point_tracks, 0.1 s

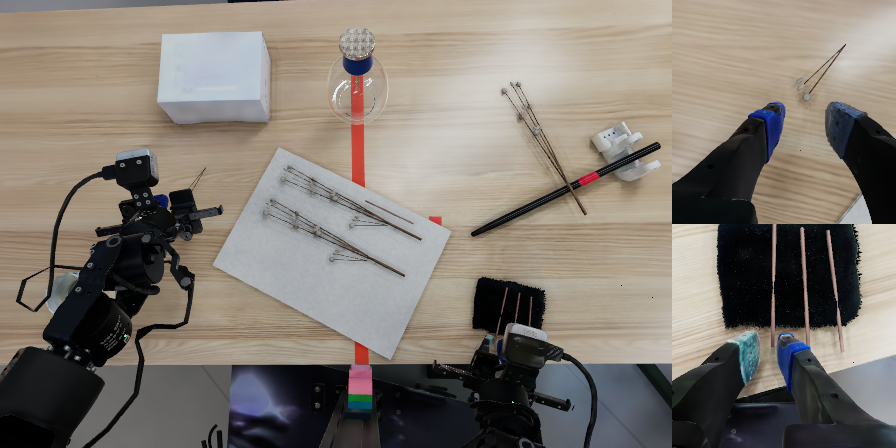R 222 165 653, 21 -42 88, 96 26 -10, 10. L -237 -38 690, -6 -40 91, 98 -18 -1, 27. Camera 701, -6 -20 -98
0: (504.5, 408.0, 0.546)
1: (484.3, 339.2, 0.654)
2: (505.6, 345.3, 0.651)
10: (151.1, 232.3, 0.580)
11: (191.4, 195.6, 0.689)
12: (160.0, 201.3, 0.690)

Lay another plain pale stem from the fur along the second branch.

0: (504.8, 407.5, 0.547)
1: (488.3, 339.4, 0.654)
2: (502.5, 343.5, 0.652)
10: (151.1, 232.4, 0.580)
11: (191.6, 195.7, 0.689)
12: (159.8, 201.5, 0.690)
